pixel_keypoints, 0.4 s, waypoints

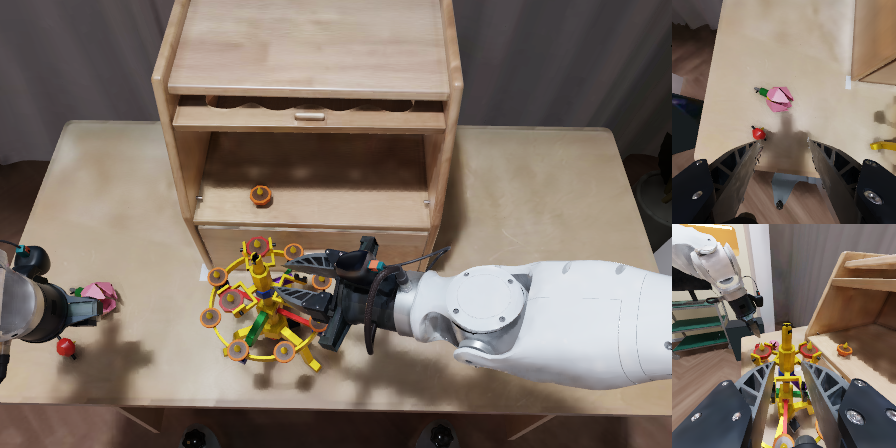R -68 69 671, -89 -10 45, 34 -81 48, 31. L -388 142 766, -3 26 97, 100 -8 5, 58. Camera 861, 0 -52 -85

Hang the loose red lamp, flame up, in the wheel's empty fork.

R540603492446607493460556493 L167618590236674545191656571
